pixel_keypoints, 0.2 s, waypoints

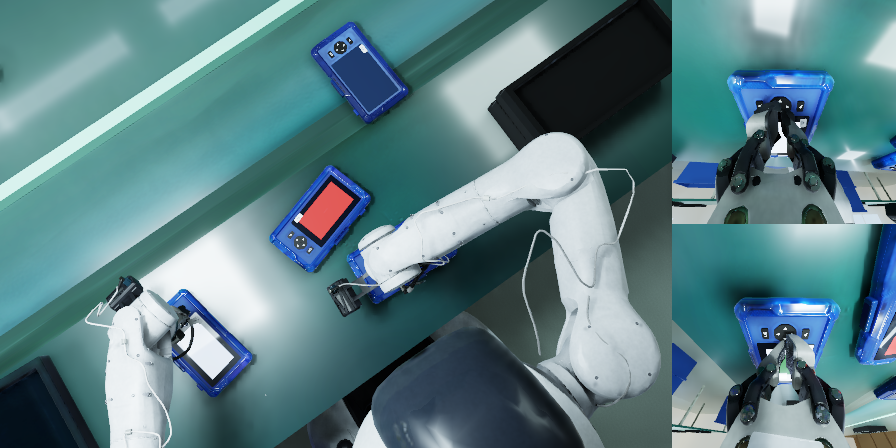R 95 91 1407, 0 14 99, -53 -84 12, 0. L -327 207 1392, 0 14 99, 68 -73 10, 0. Camera 1445, 0 -14 -99

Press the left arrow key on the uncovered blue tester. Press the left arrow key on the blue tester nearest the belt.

R545562494544576494539564495 L324643496342638496335649496
